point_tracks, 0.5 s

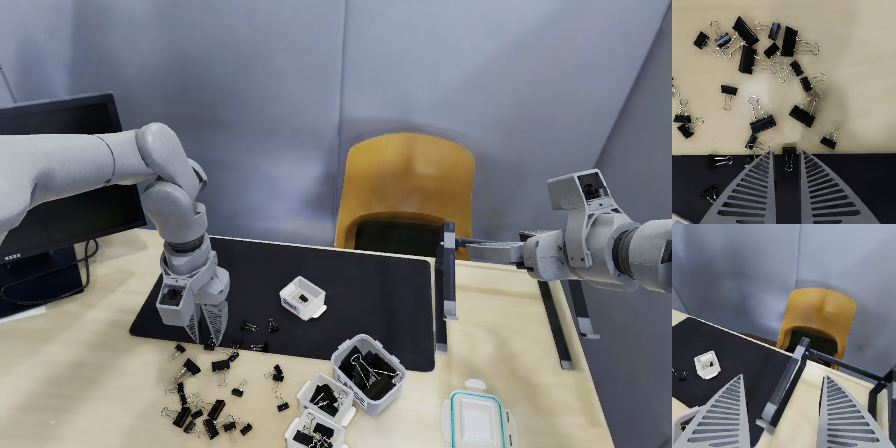R 256 32 757, -28 0 96, 94 -19 27, 88. L -238 208 903, -3 76 65, -99 -11 8, 28. Camera 800, 3 -76 -65
0: (554.4, 247.3, 0.642)
1: (469.9, 251.4, 0.743)
2: (528.7, 237.2, 0.772)
10: (198.1, 292.8, 0.825)
11: (195.7, 334.0, 0.905)
12: (220.6, 337.1, 0.901)

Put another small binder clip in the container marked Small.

0: (554.3, 247.5, 0.642)
1: (469.2, 251.7, 0.742)
2: (529.0, 237.2, 0.772)
10: (198.5, 303.3, 0.840)
11: (196.5, 342.2, 0.921)
12: (220.6, 345.7, 0.917)
